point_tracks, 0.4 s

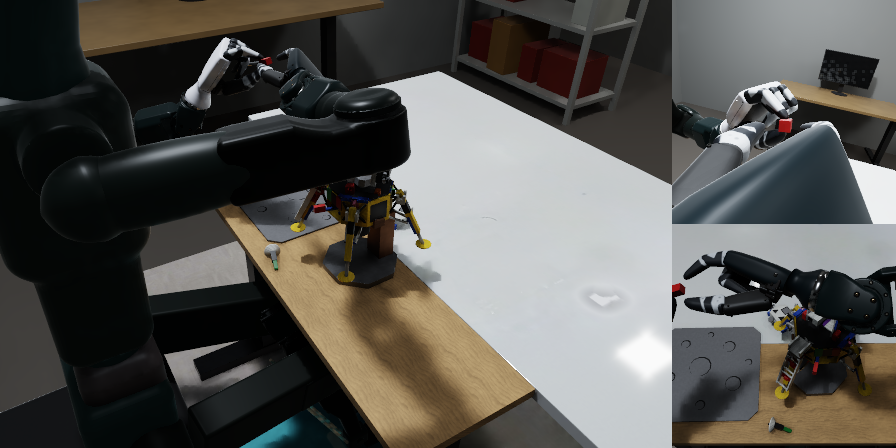R -125 -309 1057, -65 -44 62, 75 -52 41, 34, tips -29 54 215, -22 103 208, -28 67 143, -46 80 131, -69 90 130. L -142 -314 1079, 91 -2 -42, -21 -88 -42, 11, tips 9 78 217, 3 111 213, 16 74 153, 34 84 140, 58 94 142. Camera 747, -1 -81 -58
0: (309.2, 79.8, 0.982)
1: (259.2, 68.2, 1.046)
2: (281.7, 56.9, 1.068)
3: (-0.029, 0.054, 0.215)
4: (-0.022, 0.103, 0.208)
5: (-0.028, 0.067, 0.143)
6: (-0.046, 0.080, 0.131)
7: (-0.069, 0.090, 0.130)
10: (213.2, 71.2, 1.129)
11: (261.2, 54.9, 1.072)
12: (265.4, 70.8, 1.085)
13: (0.009, 0.078, 0.217)
14: (0.003, 0.111, 0.213)
15: (0.016, 0.074, 0.153)
16: (0.034, 0.084, 0.140)
17: (0.058, 0.094, 0.142)

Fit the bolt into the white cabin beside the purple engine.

0: (304.6, 77.8, 0.991)
1: (253.6, 67.3, 1.053)
2: (279.1, 54.3, 1.078)
4: (-0.022, 0.102, 0.208)
10: (213.3, 71.3, 1.129)
11: (262.0, 57.9, 1.074)
12: (264.8, 68.2, 1.083)
